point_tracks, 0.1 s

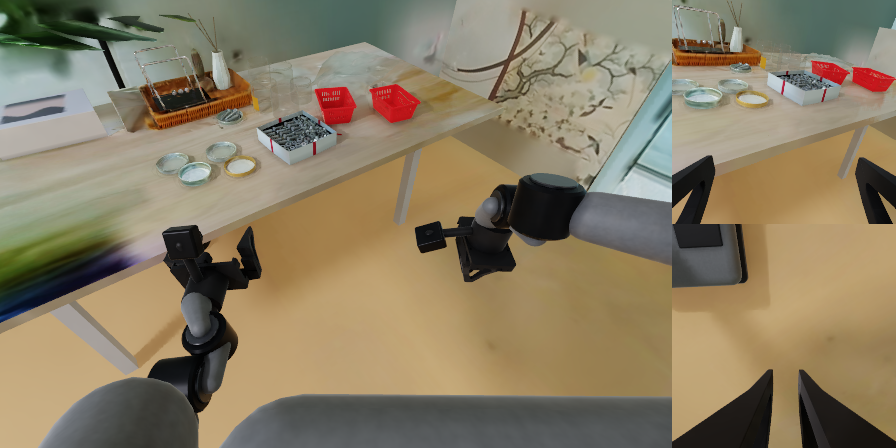R 235 87 588, -1 70 72, 5 -72 70, 16. L -193 21 573, 1 -72 70, 99 -9 -10, 89. Base. Camera 554, 1 -69 -72
0: (492.6, 226.6, 0.501)
1: (471.1, 281.8, 0.575)
2: (466.5, 265.2, 0.600)
10: (204.5, 296.4, 0.489)
11: (254.6, 233.2, 0.568)
12: (194.1, 238.8, 0.579)
base: (0.000, 0.000, 0.000)

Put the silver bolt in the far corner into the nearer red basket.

0: (495.8, 220.4, 0.492)
1: (473.6, 277.5, 0.565)
2: (468.7, 260.4, 0.591)
10: (201.8, 291.3, 0.480)
11: (253.2, 227.9, 0.558)
12: (191.8, 233.5, 0.569)
